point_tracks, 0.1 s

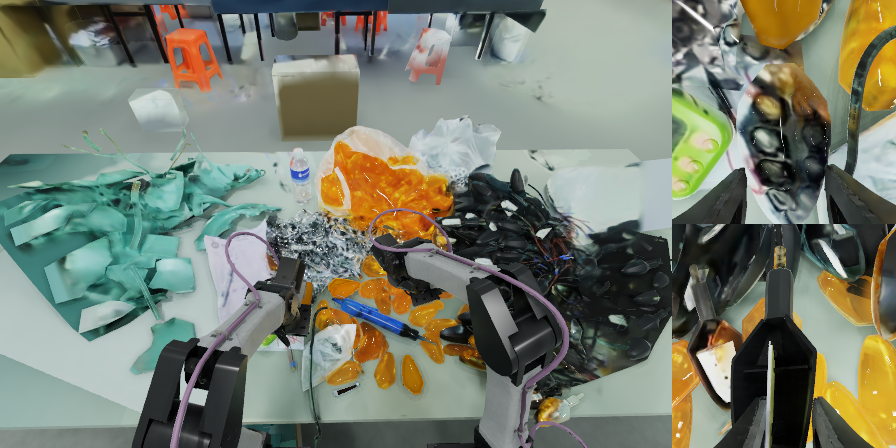R 254 165 827, 62 30 72, 16 86 -49, 21. L -107 250 790, 2 47 88, 100 6 -6, 38. Camera 827, 0 -67 -74
0: (413.4, 279.9, 0.740)
1: (431.7, 280.4, 0.837)
2: (436.6, 295.4, 0.817)
10: (284.9, 314.5, 0.684)
11: (304.3, 326.2, 0.789)
12: (281.3, 324.4, 0.792)

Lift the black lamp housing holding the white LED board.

0: (413.6, 280.6, 0.741)
1: (432.7, 281.8, 0.836)
2: (437.0, 294.8, 0.819)
10: (284.7, 314.0, 0.684)
11: (302.5, 325.5, 0.789)
12: (281.8, 323.9, 0.792)
